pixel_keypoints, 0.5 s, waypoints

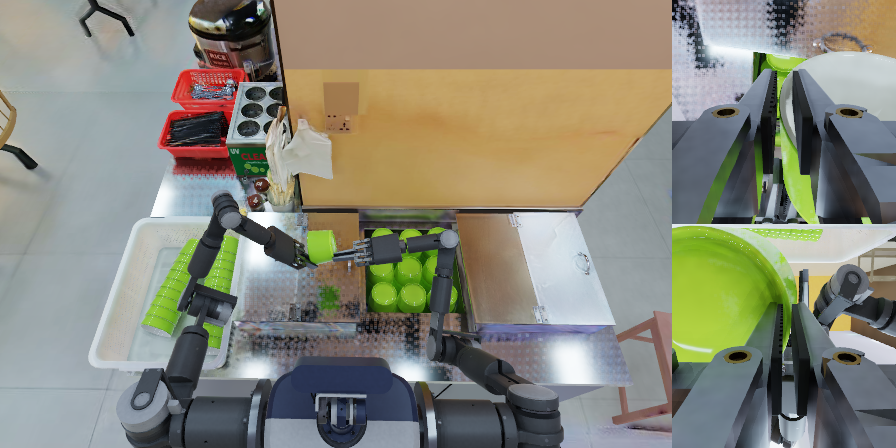R 5 100 1208, -97 17 16, 5 83 -56, 5. L -73 122 1221, 57 41 72, -13 -82 56, 9. Camera 1390, -1 -54 -84

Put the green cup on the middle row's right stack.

R541541499502547496503553501 L451538499476549503477568495
